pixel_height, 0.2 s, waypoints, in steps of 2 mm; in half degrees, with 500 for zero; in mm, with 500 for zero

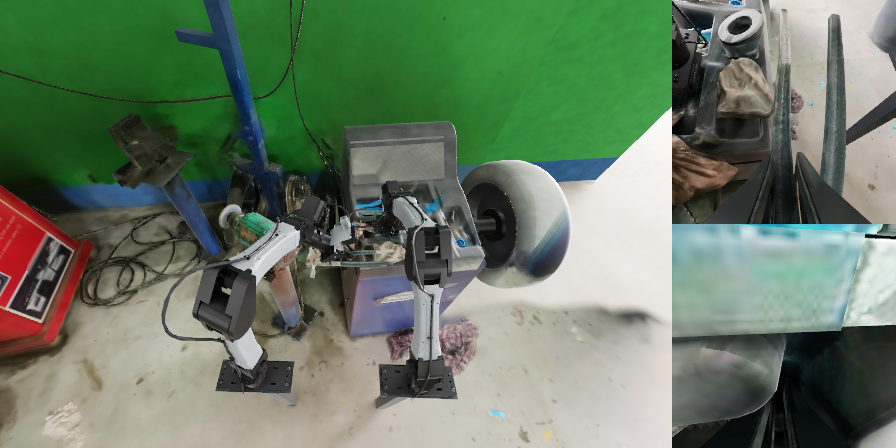R 204 830 610, 6 97 23, 100 -8 5, 10. L 45 697 433, 79 62 0, 1 -1 -100, 17. Camera 1676, 0 79 62, 100 0 0

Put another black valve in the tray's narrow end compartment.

R390223449504500501493 L350253490500500500485
